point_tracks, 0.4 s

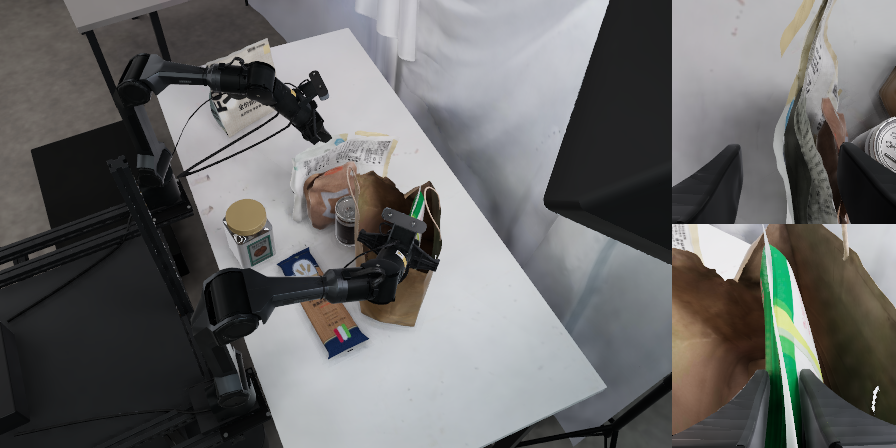R 142 27 1156, 30 -32 90, 91 37 -17, 14. L -33 -223 1324, 55 31 78, 33 77 -54, 49. Camera 1217, 0 -59 -81
0: (393.1, 259.1, 1.048)
1: (397.5, 234.1, 1.159)
2: (412.9, 240.3, 1.153)
10: (290.5, 104.9, 1.231)
11: (326.5, 139.1, 1.305)
12: (317.3, 119.2, 1.343)

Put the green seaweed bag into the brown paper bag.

0: (394.5, 261.4, 1.052)
1: (401.0, 237.0, 1.161)
2: (410.0, 240.7, 1.158)
10: (295.7, 110.0, 1.226)
11: (331.1, 143.9, 1.302)
12: (321.5, 122.7, 1.338)
